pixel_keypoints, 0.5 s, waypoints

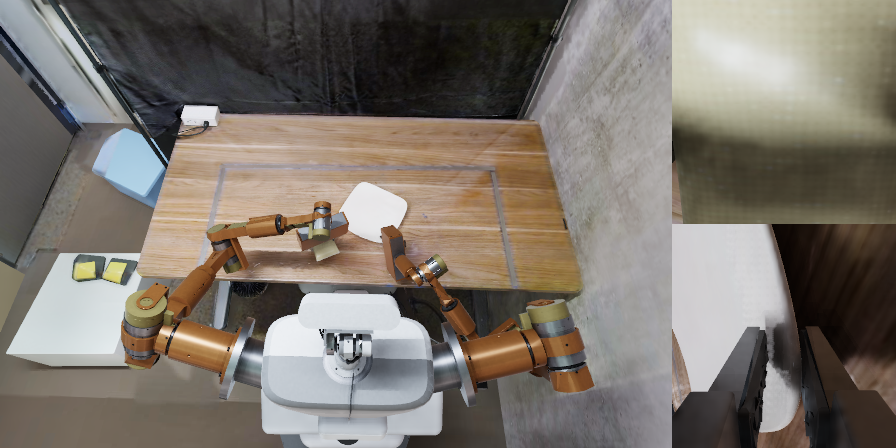R 162 55 1369, -21 -34 91, 19 90 38, 10. L -45 65 1332, -3 39 92, 91 -36 19, 71. Camera 1252, -1 -48 -88

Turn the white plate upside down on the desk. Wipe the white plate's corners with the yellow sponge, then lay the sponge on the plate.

R552556491539529494541537491 L493496511503509510481523512
